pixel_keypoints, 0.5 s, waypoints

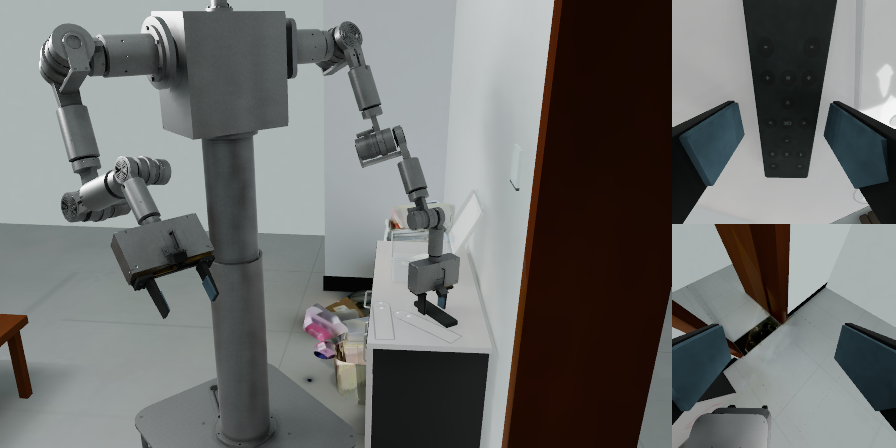R -251 129 1009, 49 81 -31, -76 23 -60, 82. L 283 243 1746, 0 94 34, -87 17 -46, 64. Base. Camera 845, 0 -94 -34

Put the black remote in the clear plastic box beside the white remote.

R326527500380599500326627500 L597568500588626504602621496 B500500500
